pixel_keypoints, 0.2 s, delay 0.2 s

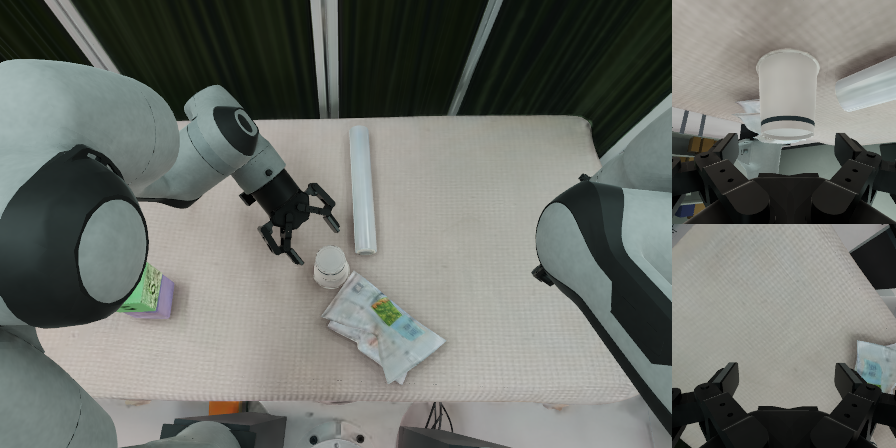R 327 42 648, 1 39 92, -66 70 -29, 85. L -34 40 820, 57 76 30, 71 -64 27, 85. Camera 871, -1 -38 -92

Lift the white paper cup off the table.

R762494500 L450471505509517505469572505
